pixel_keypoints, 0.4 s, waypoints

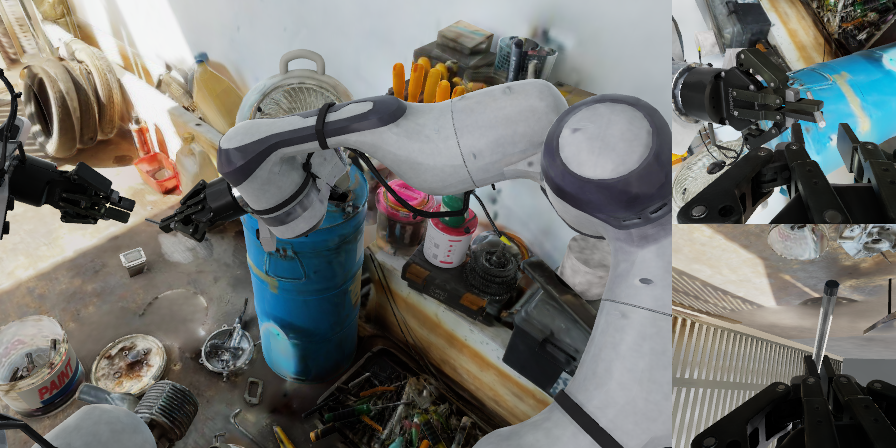R -298 1 821, -88 34 35, 4 76 -64, 7. L -361 -23 786, 85 32 42, -53 56 64, 31. Camera 1150, 2 -74 -67

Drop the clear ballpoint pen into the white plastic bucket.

R387467501336496498334508503 L240459528310506525318483530
